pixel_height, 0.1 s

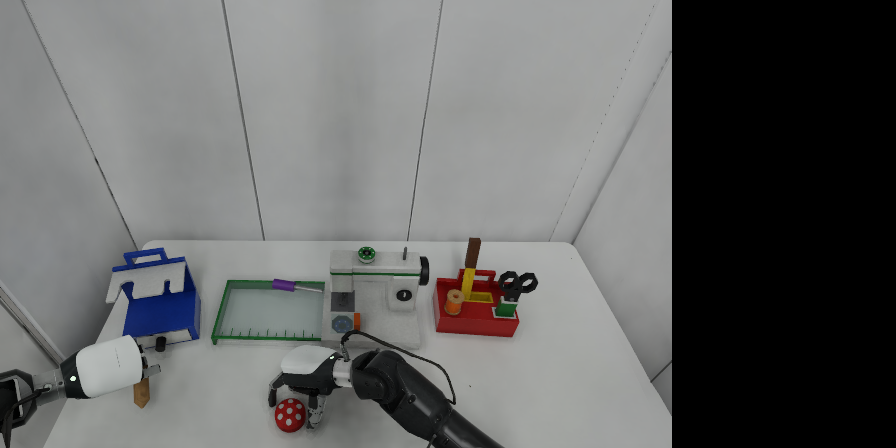R -93 814 348, -36 69 -62, -86 1 51, 75, tips -63 104 176, -56 202 165, -41 122 106, -59 127 97, -85 124 93. L -390 763 403, -6 87 49, 95 -9 28, 26, tips -6 129 185, -6 175 180, 5 124 115, 24 130 113, 45 130 116. Camera 828, -1 67 74, 100 1 0

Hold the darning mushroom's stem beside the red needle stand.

R295402038500501500508t500500500l500500500 L153371080509509498474t500500500
